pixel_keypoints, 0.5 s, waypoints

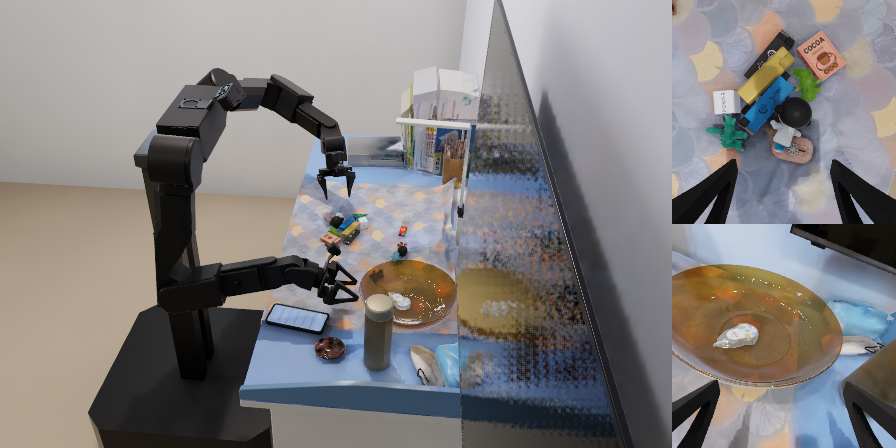R 46 174 1722, 94 33 12, 0 32 -95, 99. L 6 -95 2122, 9 98 17, -98 12 -16, 72. Camera 1217, 0 -83 -56

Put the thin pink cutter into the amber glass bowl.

R475576500 L495409518482464519512460519
